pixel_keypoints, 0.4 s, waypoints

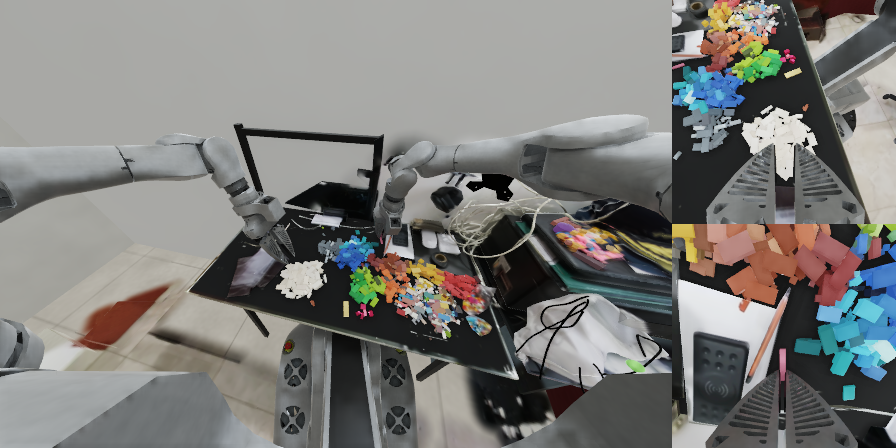R 195 48 815, 1 58 82, -100 1 1, 6. L -155 105 600, 39 79 47, -42 60 -68, 25. Base. Camera 597, -1 -75 -67

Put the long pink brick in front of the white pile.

R550491492546515492543516492 L431505500449555506455544495 B500500500
